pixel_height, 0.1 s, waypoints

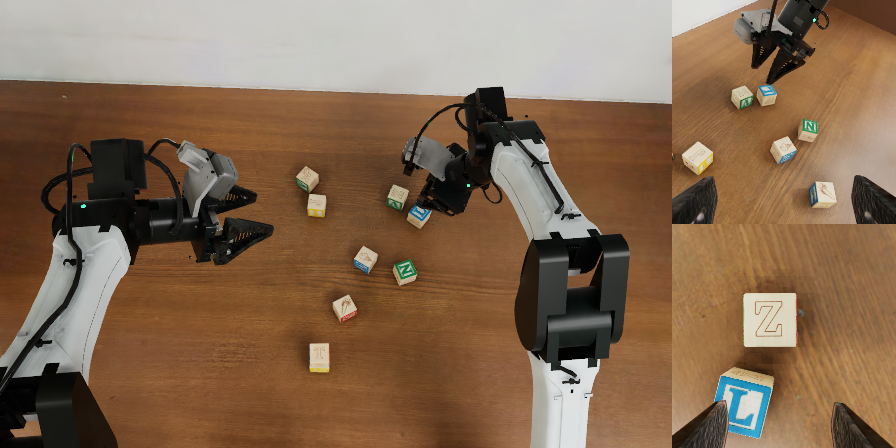R 165 843 463, -40 90 18, 43 0 90, 50. L -104 680 339, 87 41 28, 41 -26 -87, 68. Camera 906, 1 90 43, 100 -1 0

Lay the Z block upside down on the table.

R417191058501497506499 L256213226500500500499
